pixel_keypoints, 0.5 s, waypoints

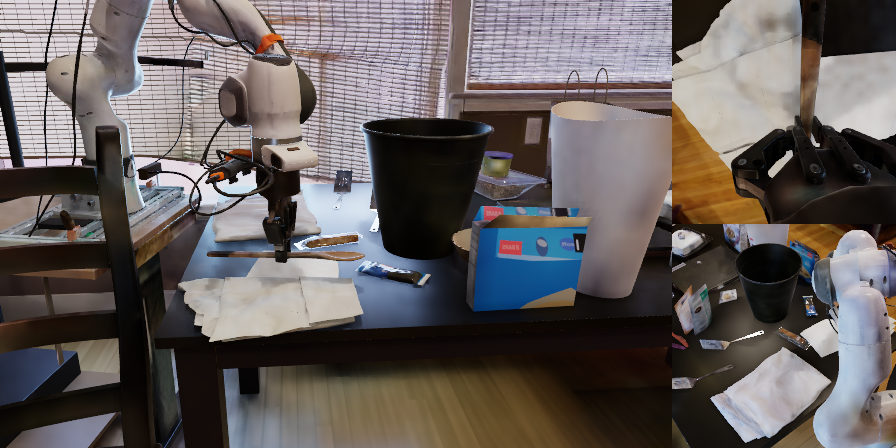R -98 54 963, 1 95 32, 19 -32 93, 19. Camera 430, 0 -95 -32

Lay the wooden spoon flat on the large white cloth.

R441438501442535510445529492
